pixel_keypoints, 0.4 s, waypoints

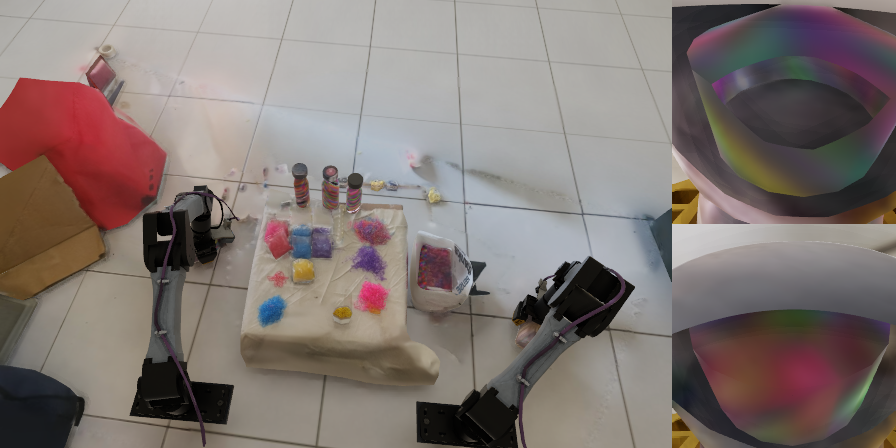R 549 292 1160, -14 68 72, 88 42 -23, 54. L -424 91 1297, -21 63 75, 52 72 -47, 50. Camera 971, 1 -50 -87

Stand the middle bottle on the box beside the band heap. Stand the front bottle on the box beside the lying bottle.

R717616482683642484706659486 L363496475369541482362519477
